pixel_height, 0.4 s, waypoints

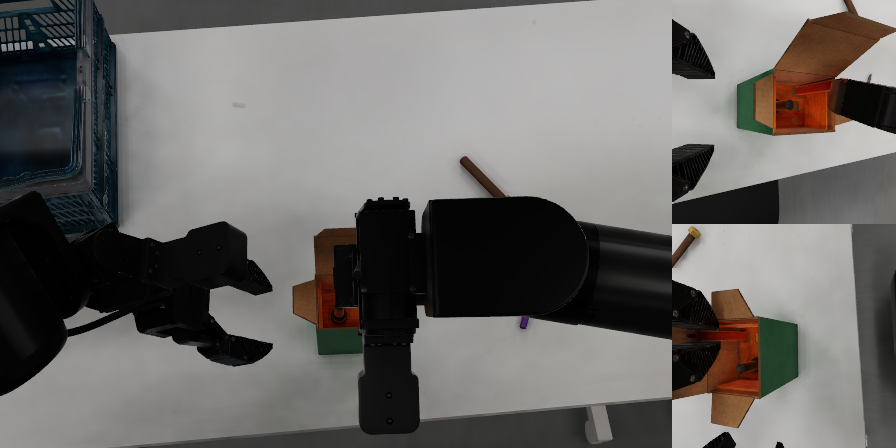R 39 750 251, 0 96 28, -100 1 -3, 9. L -87 808 230, 57 82 3, 4 1 -100, 60. Camera 905, 0 92 39, 100 0 0

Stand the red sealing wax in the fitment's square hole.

R371286152498500501491 L259318097500499501501
